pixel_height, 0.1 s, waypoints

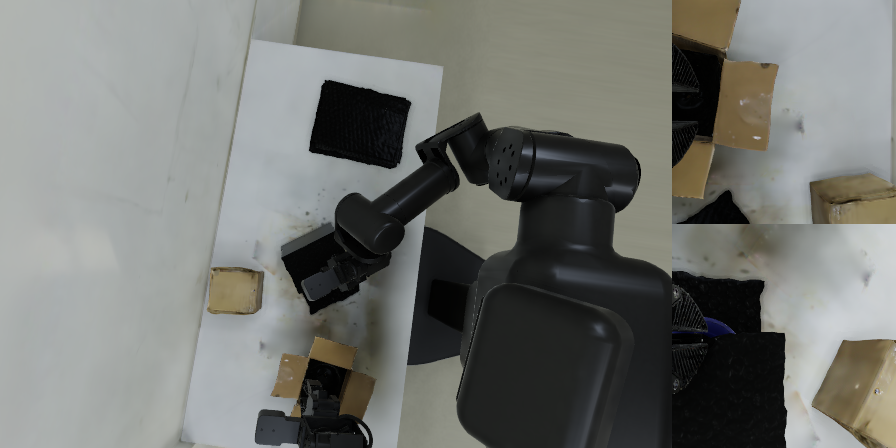R -28 1024 -39, -37 91 -18, -44 0 90, 9. L -65 908 -289, -26 96 4, 15 0 99, 22. Camera 1148, 0 99 10, 100 0 0

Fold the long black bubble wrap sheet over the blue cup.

R327281117500500500491 L308394241500500500501
